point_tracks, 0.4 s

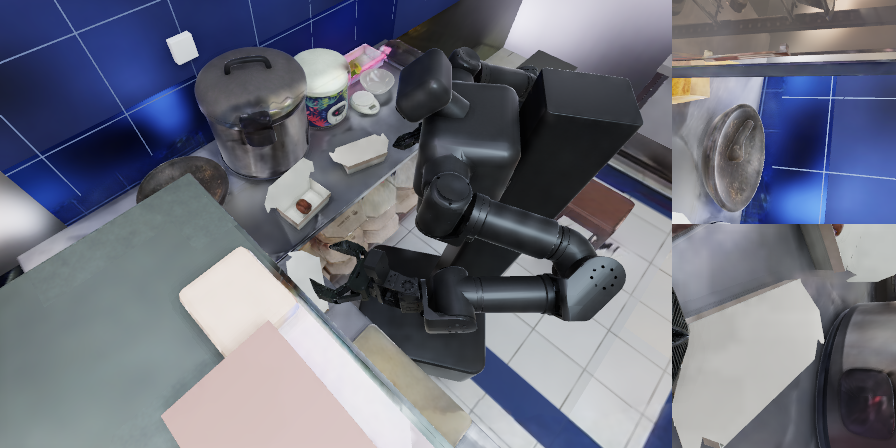R 254 -334 1522, -88 33 35, -10 -84 54, 0. L -55 92 888, -85 -26 45, 47 -76 45, 95. Camera 1194, 0 -53 -84
0: (422.6, 134.0, 1.480)
1: (396.0, 147.4, 1.517)
2: (395.1, 144.0, 1.528)
10: (356.3, 276.8, 0.834)
11: (325.0, 243.0, 0.914)
12: (302.2, 280.3, 0.863)

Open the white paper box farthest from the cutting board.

0: (419.6, 137.0, 1.496)
1: (393.3, 150.3, 1.532)
2: (392.5, 146.9, 1.543)
